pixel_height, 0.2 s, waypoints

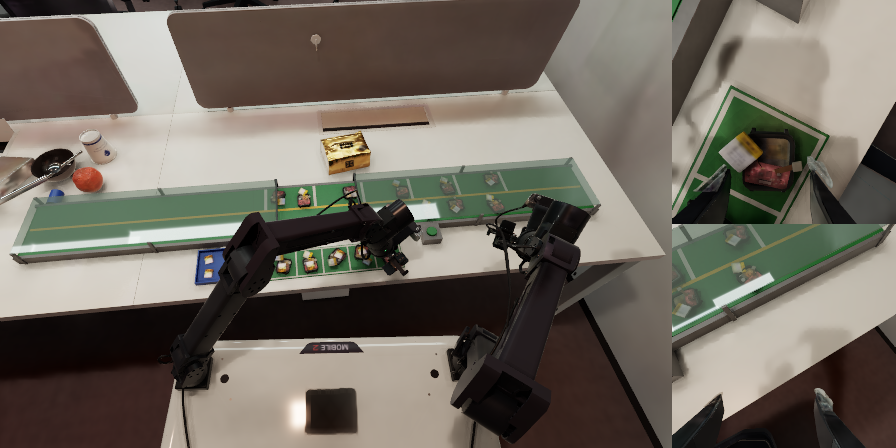R 422 699 404, 27 77 58, 91 0 -41, 57. L 140 840 439, 30 93 19, 54 0 -84, 55. Camera 866, 1 84 54, 100 -1 0

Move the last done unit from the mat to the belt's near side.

R523241167500500500501 L386257018500499500501
